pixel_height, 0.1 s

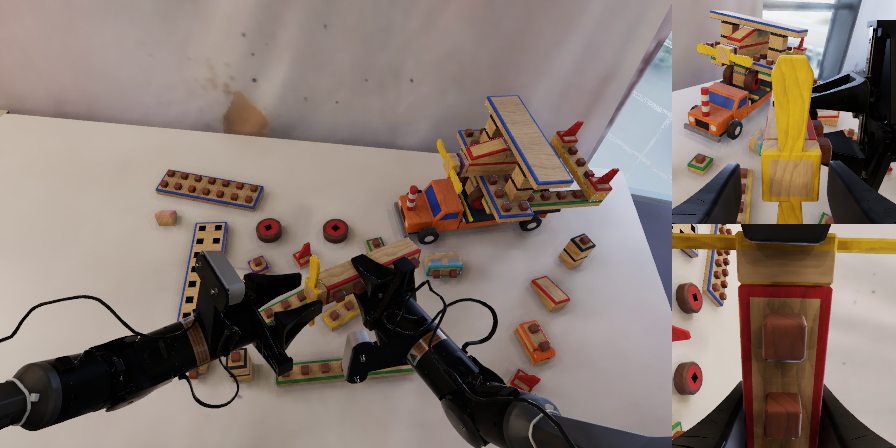R 32 530 321, -54 13 83, 9 -97 21, 31. L -43 513 279, 83 21 52, 55 -13 -82, 47. Camera 733, 0 79 61, 100 0 0

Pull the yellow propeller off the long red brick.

R359274203500500500469 L309293220501501500501
